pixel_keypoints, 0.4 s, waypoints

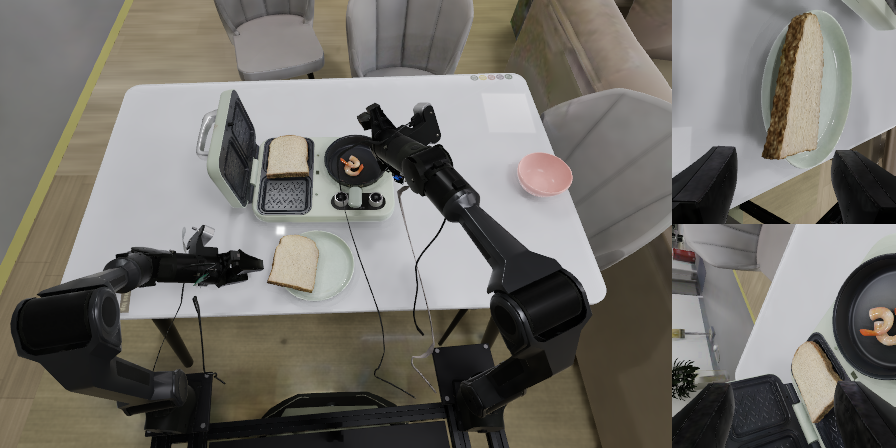R 69 -182 811, -34 -44 83, 39 74 55, 52. L -187 101 874, 75 11 65, 63 -43 -65, 50. Camera 884, -2 -51 -86

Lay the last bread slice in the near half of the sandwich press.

R562391500527339498540390502 L389558556446574538431587533
